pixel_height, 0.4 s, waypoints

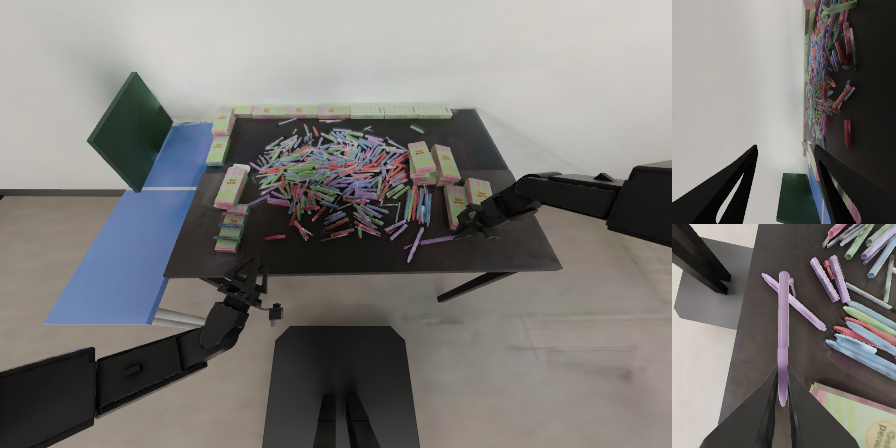R 360 563 284, -43 90 -8, -21 -2 98, 10. L -181 488 176, 35 -7 93, 0 100 8, 63. Base. Camera 626, 0 87 50, 100 0 0

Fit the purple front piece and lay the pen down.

R461237056500500499494 L259261139500500500501 B500500500
